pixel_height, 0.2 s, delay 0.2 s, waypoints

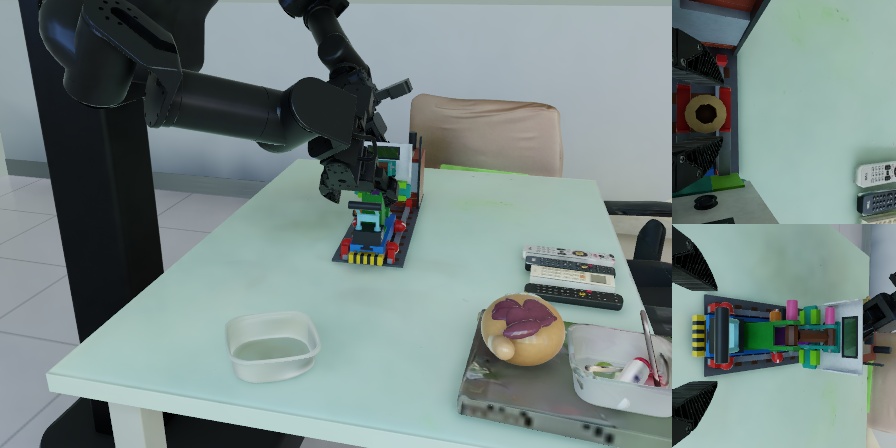R 48 389 1102, 17 64 75, 98 0 -22, 84. L 140 444 1402, 48 87 -12, -24 0 -97, 49. Camera 556, 0 37 93, 100 0 0

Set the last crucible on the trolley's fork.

R363199167500500500501 L382145186500499499501
